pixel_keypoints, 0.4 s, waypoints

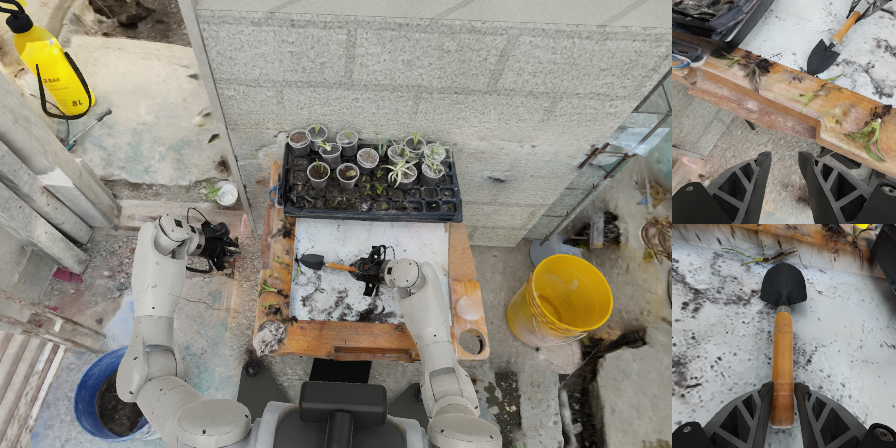R 52 140 1373, -64 2 77, 20 -96 18, 17. L -285 73 1269, 49 19 85, 40 81 -42, 22. Camera 1296, 2 -47 -88

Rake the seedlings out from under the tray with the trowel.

R549564500520565502521557499 L369529500402550499398528501
